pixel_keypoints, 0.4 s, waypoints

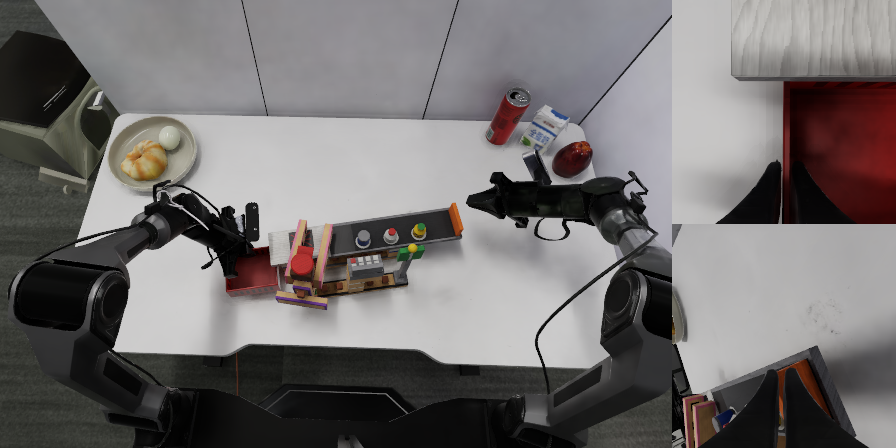R 272 -46 812, -68 -4 73, 58 58 57, 0. L -183 58 871, 34 35 87, 15 90 -41, 3. Camera 859, -1 -42 -91

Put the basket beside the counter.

R701465500635459498641471502 L383513500417546501416536498
